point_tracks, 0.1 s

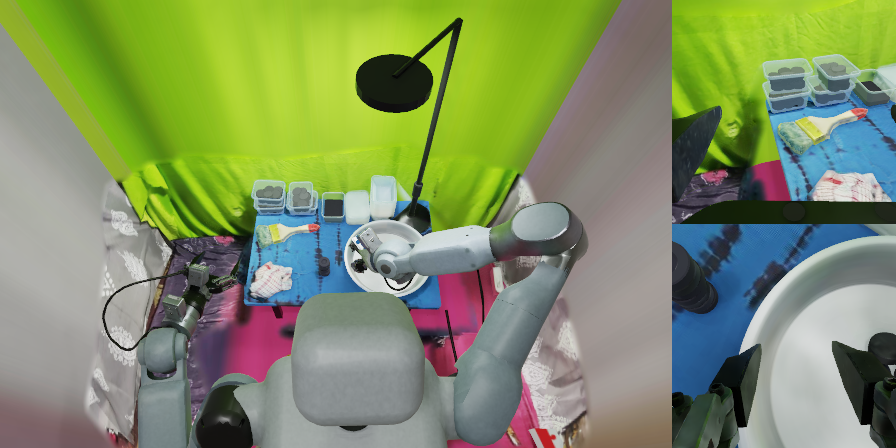R 74 112 1265, -22 9 97, 78 -57 24, 48. L -309 86 1098, 24 -65 72, 97 21 -14, 101. Camera 1216, -1 -54 -84
0: (371.5, 259.2, 1.149)
1: (351.2, 266.0, 1.257)
2: (367.9, 253.1, 1.273)
10: (201.6, 289.3, 1.012)
11: (243.6, 260.3, 1.090)
12: (202.2, 250.7, 1.106)

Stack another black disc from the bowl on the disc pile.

0: (384.9, 264.8, 1.155)
1: (363.2, 268.6, 1.264)
2: (380.0, 255.7, 1.278)
